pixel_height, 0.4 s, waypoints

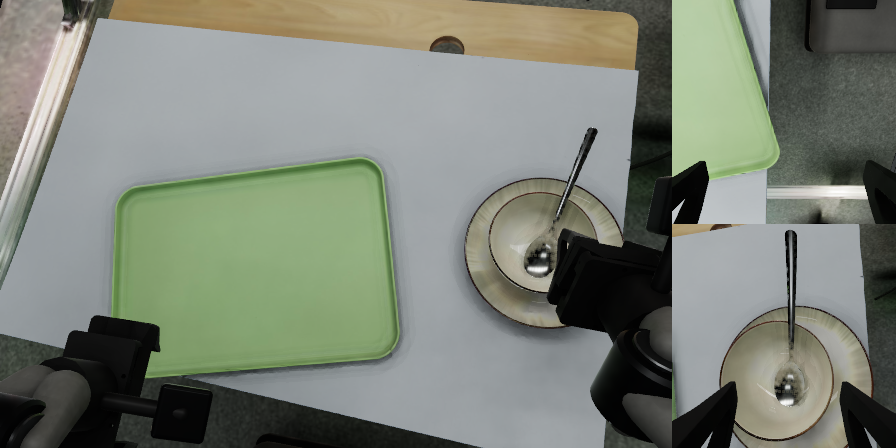R 162 555 127, -4 71 70, 96 23 -18, 58. L -287 557 -8, 0 100 -2, -16 -2 -99, 89. Camera 717, -15 95 27, 99 15 0

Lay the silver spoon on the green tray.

R590232142515504497495 L138396160500500500500
